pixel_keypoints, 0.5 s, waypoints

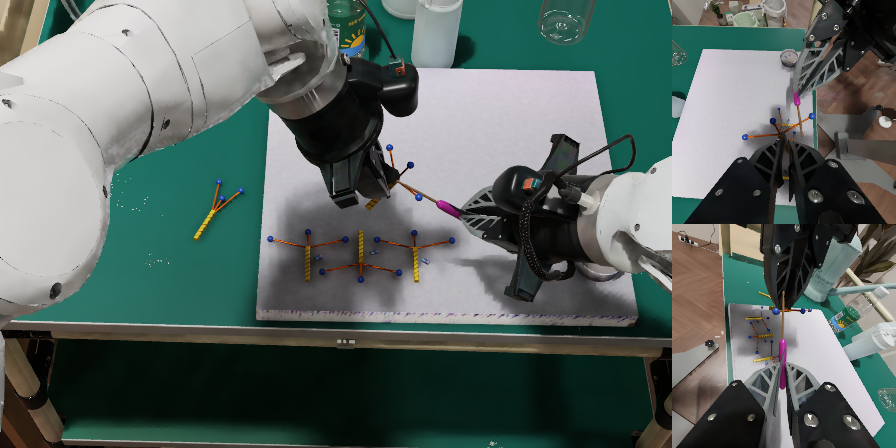R 121 -10 908, -57 -3 82, 31 -93 18, 8. L 39 -36 904, 41 51 75, 2 82 -57, 5. Camera 870, 1 -56 -83

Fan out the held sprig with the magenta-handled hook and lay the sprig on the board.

R806500520736576527736547529 L553360513585474526593446517
